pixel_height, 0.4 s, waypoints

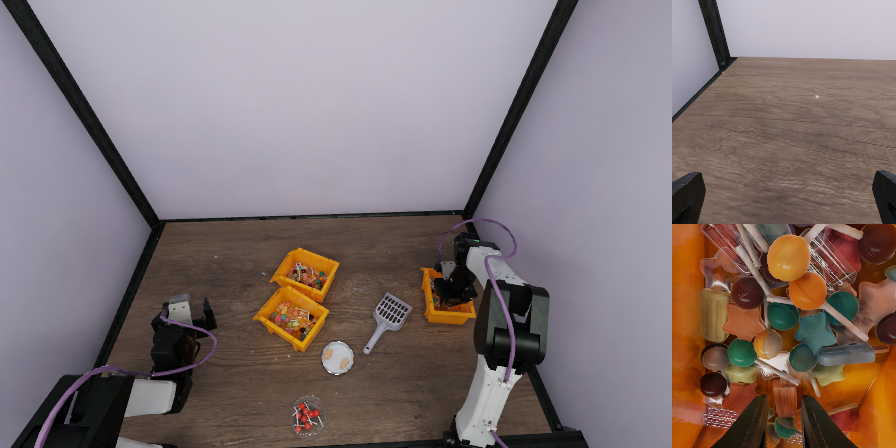R 331 838 440, -6 100 -2, 99 6 11, 17. L -382 775 395, -26 23 94, 97 5 25, 87. Camera 873, 1 75 66, 100 -1 0

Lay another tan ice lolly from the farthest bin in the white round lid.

R446305032501500500501 L188306097500500500501
